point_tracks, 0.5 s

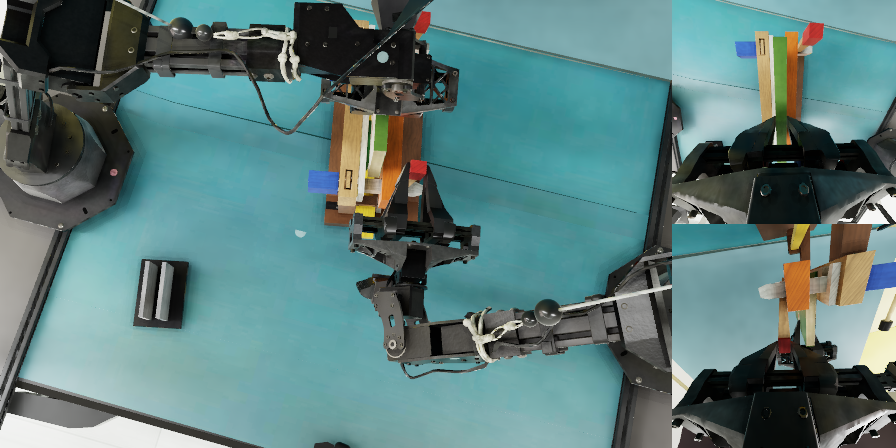R 97 -60 801, 7 -97 24, -99 -10 -11, 18. L 58 -156 816, 1 -3 100, 100 8 0, 15. Camera 979, 0 -23 -97
0: (411.4, 271.9, 0.772)
1: (431.3, 176.6, 0.803)
2: (400.7, 173.1, 0.799)
10: (389.7, 79.5, 0.696)
11: (396.4, 99.3, 0.816)
12: (368.3, 97.2, 0.816)

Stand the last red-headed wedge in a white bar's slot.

0: (411.6, 272.6, 0.777)
1: (423.8, 177.0, 0.807)
2: (407.9, 175.2, 0.805)
10: (389.7, 79.6, 0.696)
11: (390.4, 98.9, 0.816)
12: (374.3, 97.7, 0.816)
